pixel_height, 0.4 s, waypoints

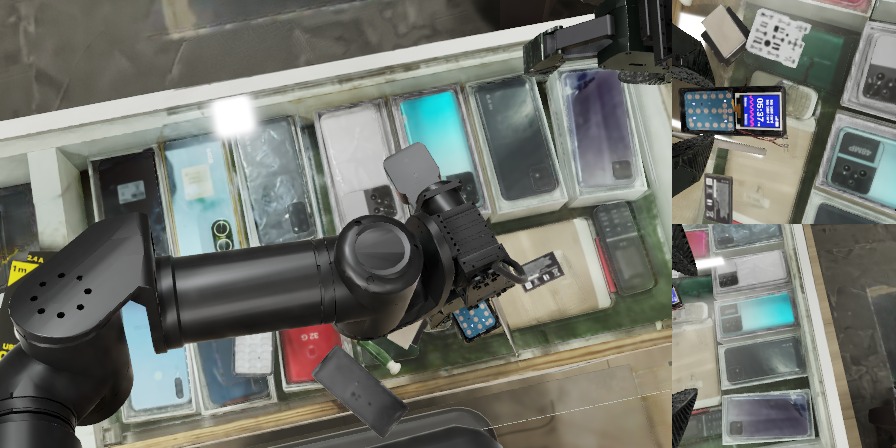R 242 865 353, -24 97 6, 97 24 3, 95. L 155 1031 146, 17 98 -10, 88 -10 46, 45. Camera 1054, 0 97 23, 100 0 0

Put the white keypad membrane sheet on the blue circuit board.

R552106176500500500462 L469301049500499500516
